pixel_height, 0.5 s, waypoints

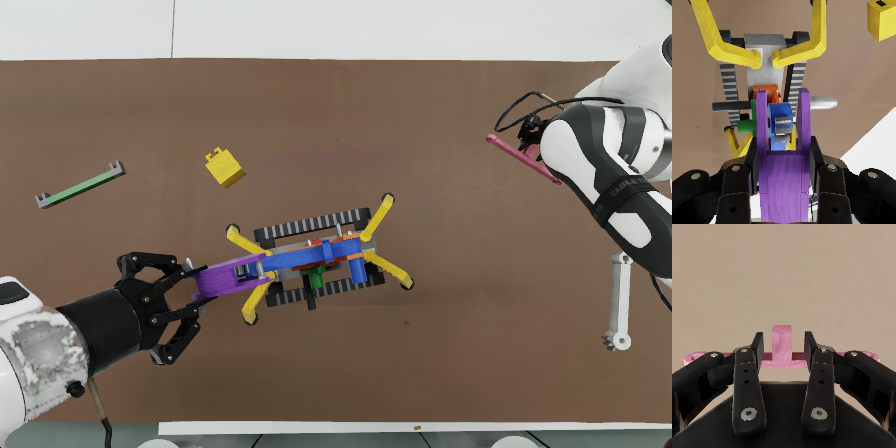R 434 728 246, 1 100 0, 83 -1 -55, 42. L -181 477 -28, 44 85 30, -30 -18 94, 38. Camera 748, 0 99 11, 100 0 0

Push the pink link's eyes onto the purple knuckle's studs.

R532151020500500500459 L202284271500500500463
